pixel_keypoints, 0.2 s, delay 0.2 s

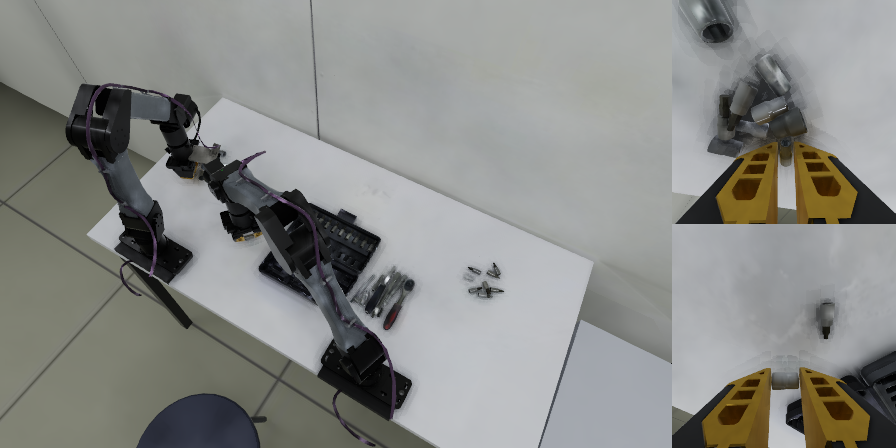R -226 28 1158, -1 51 86, 94 -29 18, 23. L -416 -147 1291, 2 55 83, -12 83 -55, 11. Camera 1035, 0 -52 -85

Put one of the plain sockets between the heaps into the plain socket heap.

R405487525407524525418519523 L344379501355425504357417500
